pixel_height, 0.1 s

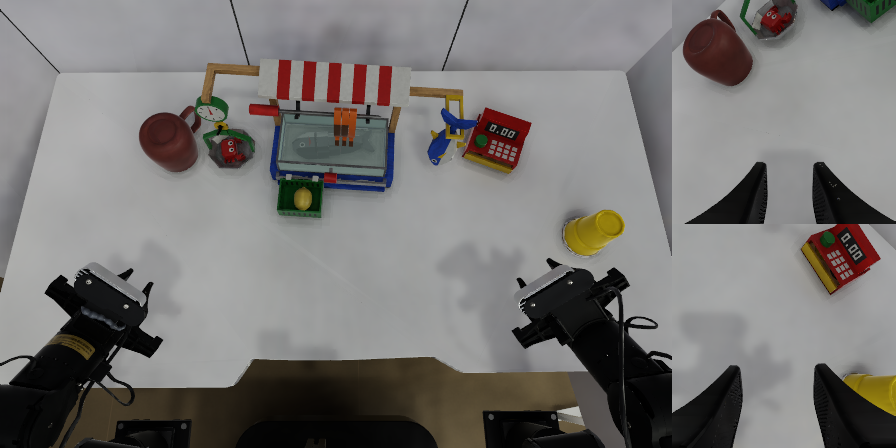R 283 589 116, -9 70 71, 77 -40 49, 39. L -274 588 105, 9 70 70, 76 40 -50, 24. Camera 757, 0 95 31, 100 0 0

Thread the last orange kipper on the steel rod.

done
